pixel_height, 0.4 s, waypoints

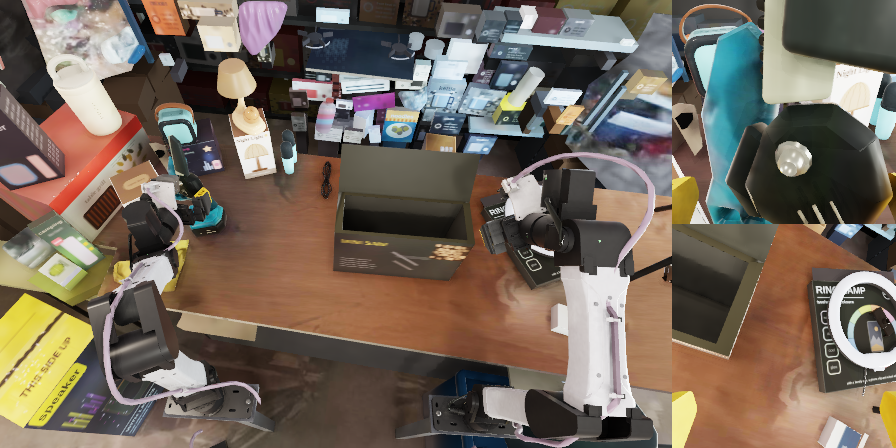R 375 609 386, 11 79 61, 93 -30 22, 94. L -374 743 563, 9 17 98, 100 0 -9, 94. Camera 956, 2 85 53, 100 -2 0

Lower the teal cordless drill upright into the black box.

R516224347 L187184209501497498500
